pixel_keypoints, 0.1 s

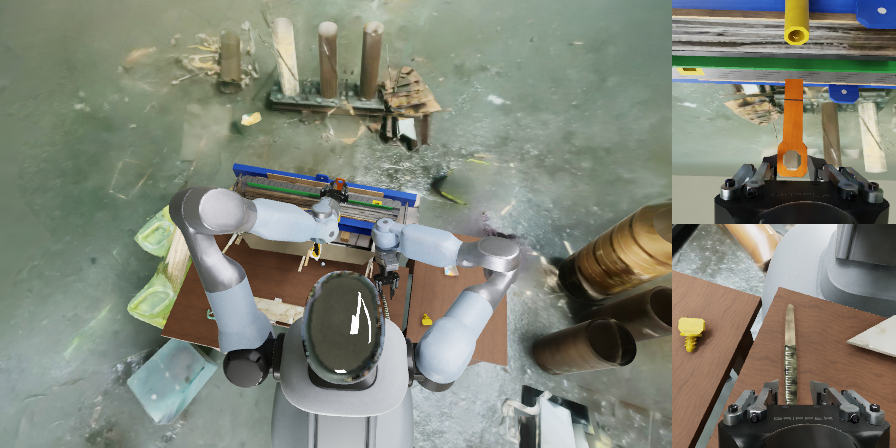R 189 279 1323, 8 84 54, -99 13 -5, 33. L 14 -142 1218, 19 -51 84, -98 -18 11, 31. Camera 1794, -2 -47 -88

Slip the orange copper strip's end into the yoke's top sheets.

R550584511559618510542621510 L497462500501438499507440502
